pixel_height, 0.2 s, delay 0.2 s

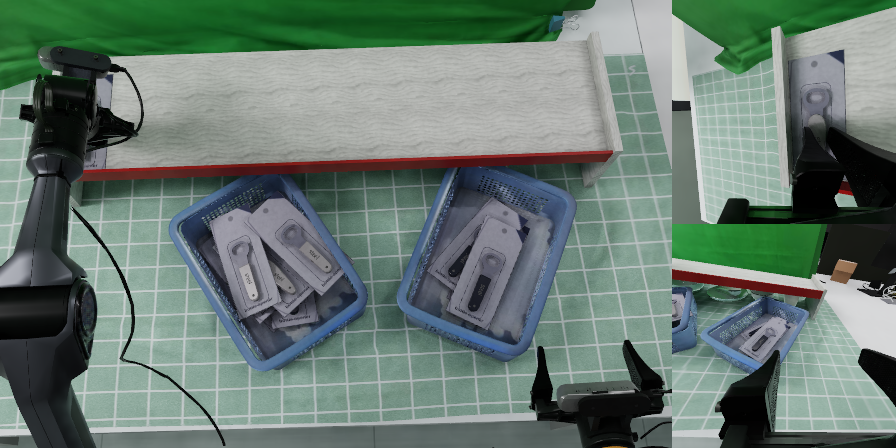R 317 884 151, 2 39 92, 99 -16 4, 100. L -369 894 482, -27 91 31, 96 29 -3, 24. Camera 1024, 0 94 35, 100 0 0

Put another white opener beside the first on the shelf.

L080125145501500500509
